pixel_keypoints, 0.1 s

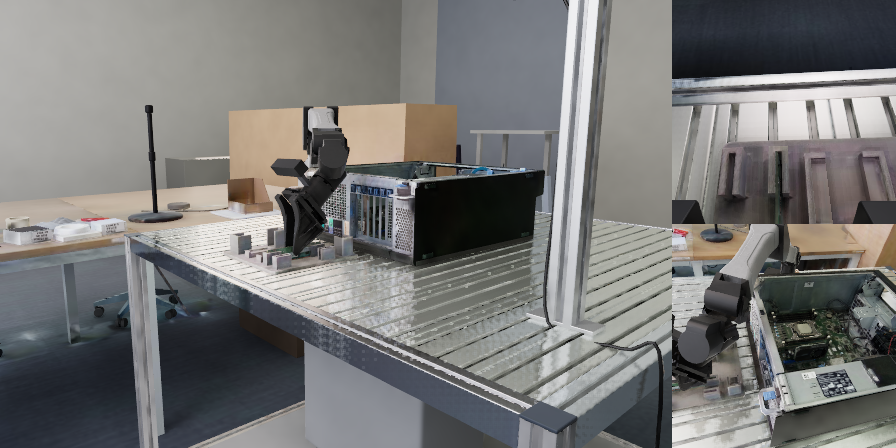R -88 52 1104, -58 74 -33, -61 -12 79, 28. Camera 283, 0 -98 -18

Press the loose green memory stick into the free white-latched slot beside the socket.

R492472500465538497452531502
